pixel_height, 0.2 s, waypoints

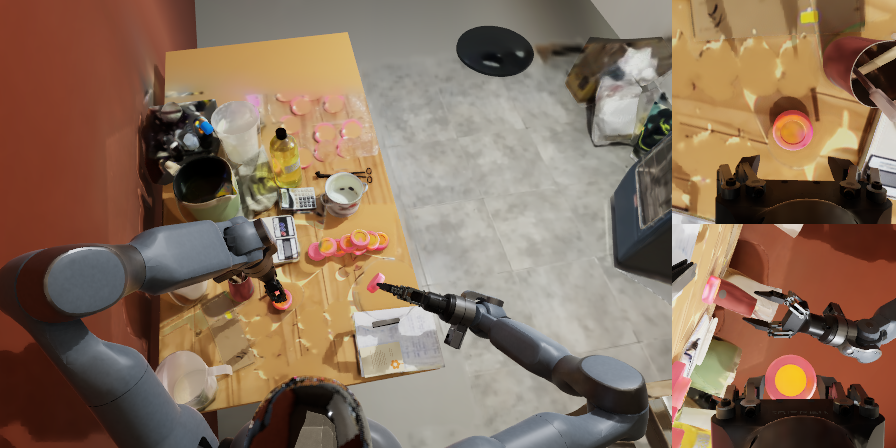R 111 1008 403, -95 -22 24, 11 -90 -42, 53. L -138 1052 411, 16 99 7, -39 0 92, 71. Camera 1146, 0 87 50, 100 -1 0

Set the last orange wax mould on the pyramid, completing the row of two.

R378285138500500500489 L280288094500500500501
